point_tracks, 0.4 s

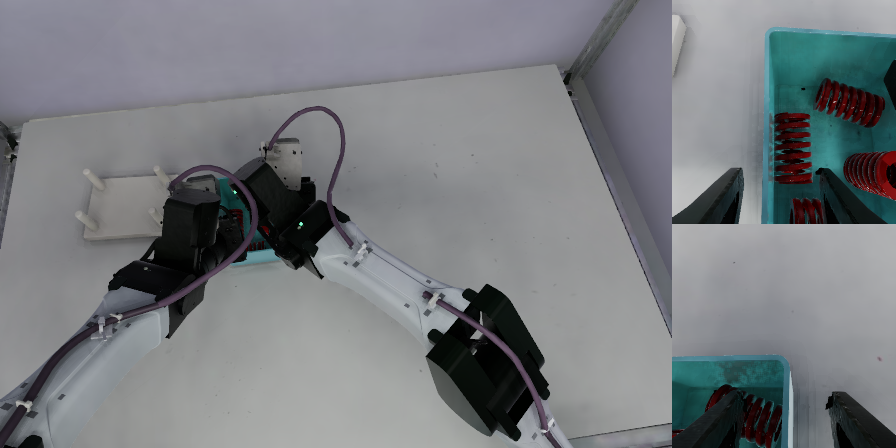R -99 -63 784, -20 -39 90, 98 -7 19, 43. L -187 6 750, 0 -29 96, 99 -16 -5, 43. Camera 761, 0 -40 -92
0: (285.0, 213.2, 0.676)
1: (259.1, 188.0, 0.778)
2: (296.5, 186.0, 0.789)
10: (200.8, 254.0, 0.636)
11: (240.4, 224.5, 0.749)
12: (202.4, 230.8, 0.752)

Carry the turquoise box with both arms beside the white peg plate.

0: (292.2, 208.1, 0.609)
1: (265.8, 184.8, 0.715)
2: (307.1, 181.9, 0.725)
10: (176.2, 254.5, 0.565)
11: (221.4, 226.3, 0.681)
12: (178.4, 233.3, 0.681)
